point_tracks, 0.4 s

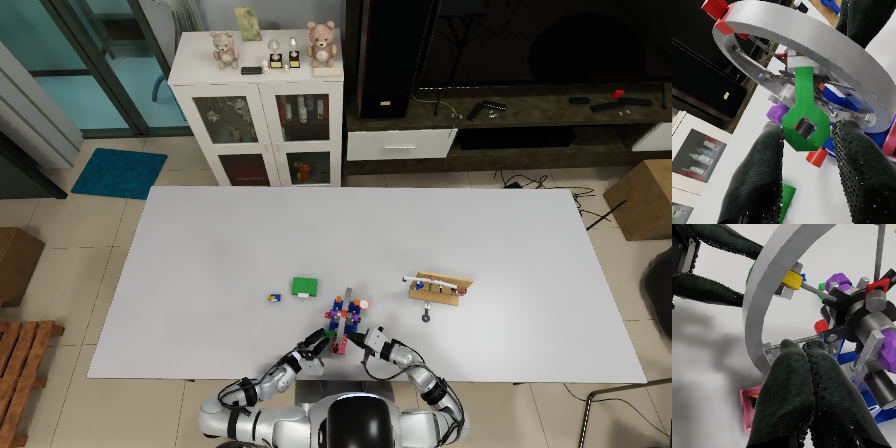R 44 332 1006, -86 -23 45, 44 -78 45, 0. L -35 330 998, 71 -54 45, 39 84 38, 25. Camera 1169, 0 -49 -87
0: (388.6, 351.9, 0.952)
1: (349.5, 338.8, 1.002)
2: (352.3, 332.6, 1.011)
10: (292.6, 365.5, 0.944)
11: (327.1, 341.4, 1.007)
12: (320.9, 330.4, 0.990)

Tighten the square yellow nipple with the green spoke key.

0: (388.6, 351.8, 0.952)
1: (349.5, 338.8, 1.002)
2: (352.3, 332.6, 1.011)
10: (290.1, 358.6, 0.933)
11: (324.5, 335.5, 0.998)
12: (323.0, 330.5, 0.989)
